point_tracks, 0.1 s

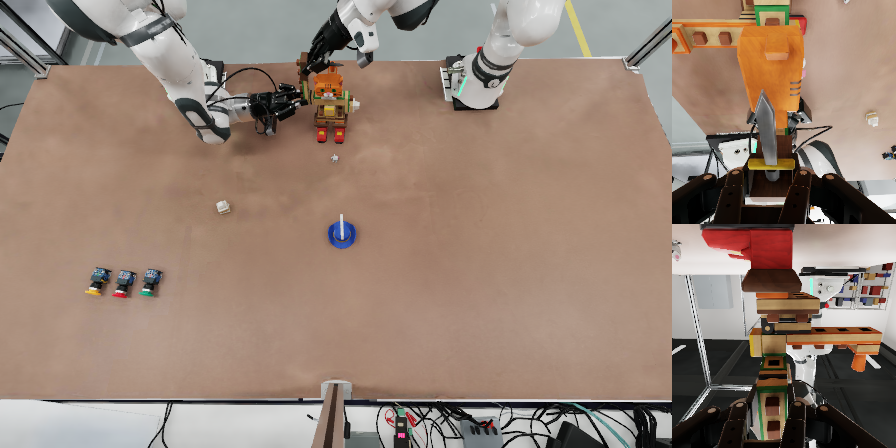R -101 -401 967, 97 -6 -23, 3 -94 35, 31. L -81 -444 850, -65 25 72, -4 93 -36, 39. Camera 928, -2 -33 -94
0: (269.8, 103.8, 0.995)
1: (303.9, 104.6, 0.958)
2: (305.0, 91.9, 0.976)
10: (334.8, 35.6, 0.764)
11: (306.4, 73.4, 0.839)
12: (307.9, 57.9, 0.861)

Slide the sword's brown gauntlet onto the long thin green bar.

0: (269.7, 104.0, 0.996)
1: (304.2, 100.9, 0.965)
2: (304.6, 96.0, 0.972)
10: (334.3, 36.2, 0.765)
11: (306.5, 68.7, 0.848)
12: (307.0, 63.3, 0.855)
